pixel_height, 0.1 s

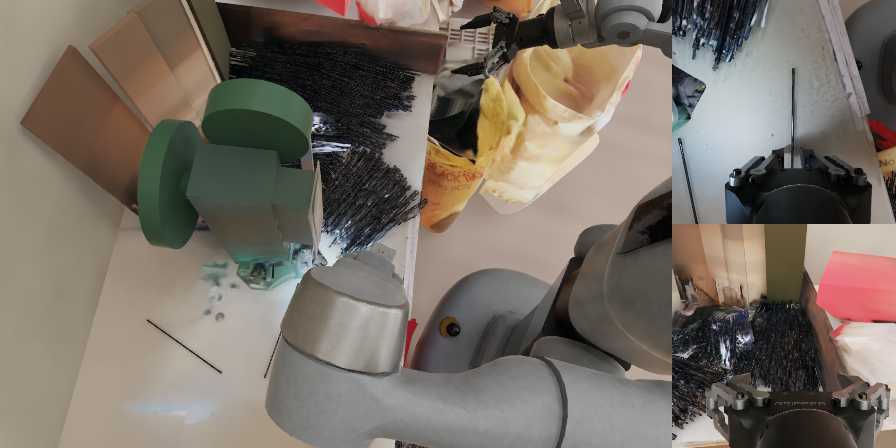R 233 815 647, -80 57 20, 24 -1 97, 102. L 43 1011 157, 0 100 -1, 90 0 -43, 19. Camera 1023, 0 94 33, 100 0 0

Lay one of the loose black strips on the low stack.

L358319012500500500497
